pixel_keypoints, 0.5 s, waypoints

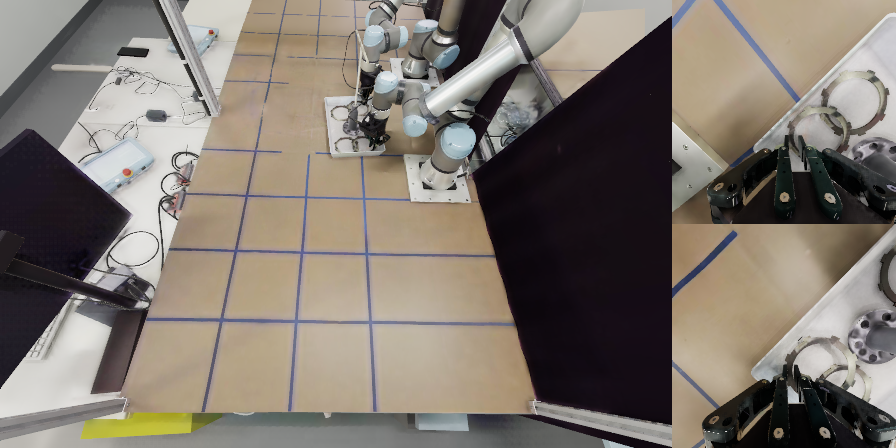R 141 -606 1317, -3 47 88, -64 67 -38, 13. L 166 -352 1189, -3 46 89, -77 -57 28, 18. Camera 914, 3 -47 -88

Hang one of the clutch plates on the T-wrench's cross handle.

R520271490527306477526310480 L541351500534381498539385502
